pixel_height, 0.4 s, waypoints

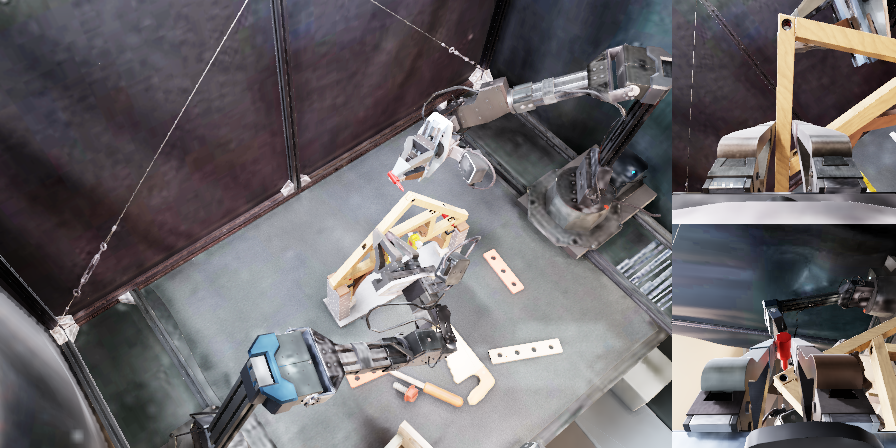R 109 883 634, -62 -14 -77, -15 99 -6, 11. L 83 951 552, -40 -16 90, 67 62 40, 13. Camera 1215, 0 86 52, 100 0 0

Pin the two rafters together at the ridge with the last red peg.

R399175333496501499489 L382234265500500500487
